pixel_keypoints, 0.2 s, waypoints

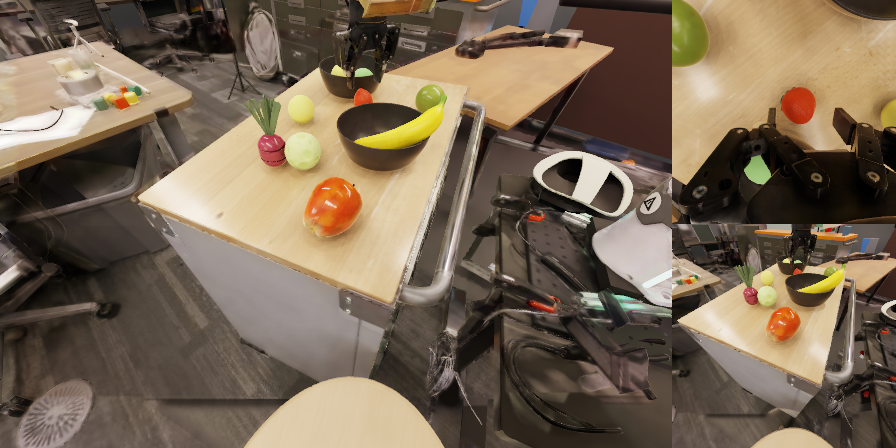R 63 -319 607, 2 67 74, -90 33 -28, 64. Camera 310, -1 -67 -75

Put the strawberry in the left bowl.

R531230563541312553512322557
